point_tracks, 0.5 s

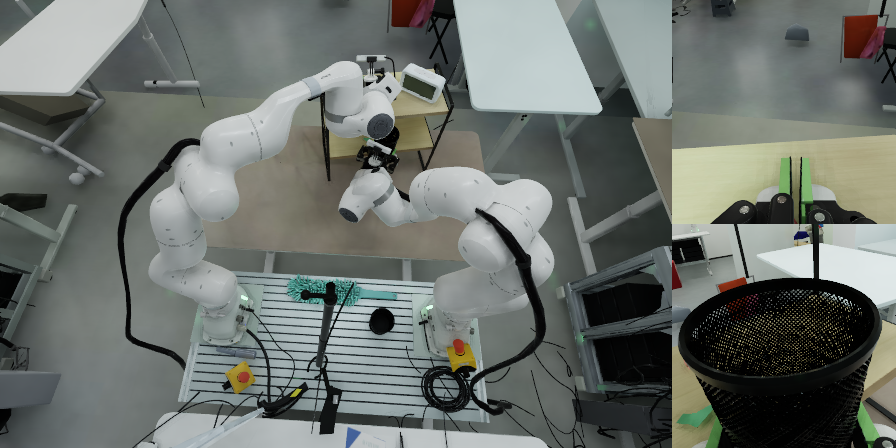R 177 -279 1185, 43 -73 53, 90 39 -18, 80. L 94 -470 1076, -6 -67 74, 100 -6 3, 5. Camera 1139, 0 -42 -91
0: (372.5, 168.6, 1.122)
1: (371.9, 142.6, 1.195)
2: (397.4, 152.1, 1.176)
10: (369.4, 95.2, 0.987)
11: (368.4, 81.4, 1.076)
12: (360.7, 81.8, 1.076)

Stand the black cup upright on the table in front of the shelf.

0: (362.4, 183.2, 1.086)
1: (367.7, 157.6, 1.156)
2: (383.2, 163.5, 1.145)
10: (369.3, 95.4, 0.987)
11: (368.3, 81.5, 1.077)
12: (360.6, 81.9, 1.076)
